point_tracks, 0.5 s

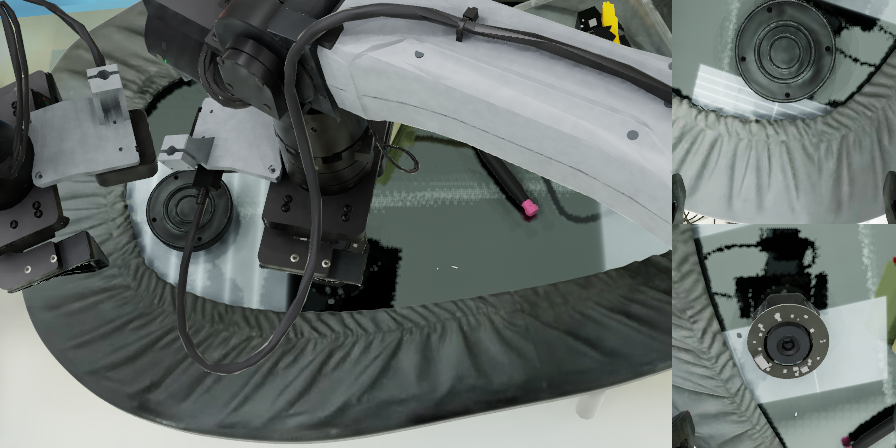R 2 -11 649, 7 37 92, 20 -91 35, 98. L -194 -18 675, 30 21 93, 29 91 -30, 97. Camera 700, -7 -37 -93
0: (324.6, 131.0, 0.538)
1: (321.7, 284.8, 0.628)
2: (354.3, 137.5, 0.670)
10: (-30.3, 155.4, 0.564)
11: (94.8, 272.5, 0.657)
12: (62.9, 132.8, 0.693)

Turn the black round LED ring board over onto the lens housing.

0: (309.6, 136.1, 0.547)
1: (310.0, 288.4, 0.637)
2: (343.8, 142.5, 0.679)
10: (-80.0, 167.9, 0.551)
11: (69.5, 273.9, 0.645)
12: (47.4, 122.2, 0.672)
